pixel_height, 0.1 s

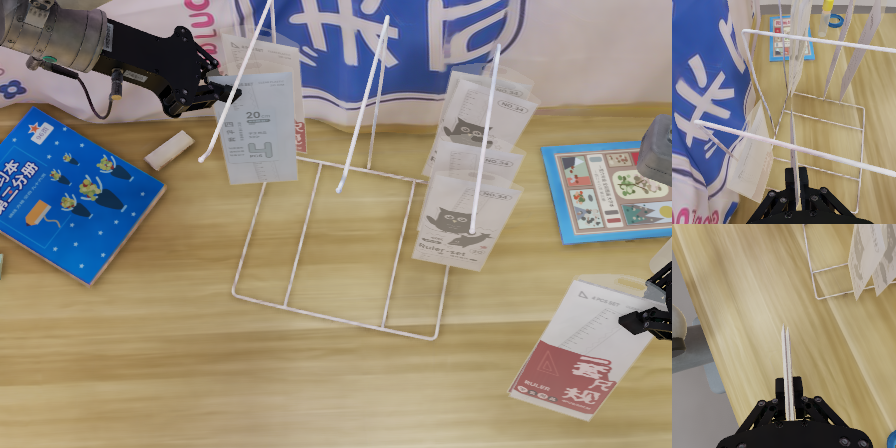R 250 606 182, -53 84 -7, 31 27 91, 7. L -107 637 422, 78 62 5, 9 -3 -100, 4. Camera 884, 0 92 40, 100 0 0

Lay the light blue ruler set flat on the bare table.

R638314278500500500493 L214112253497499501496
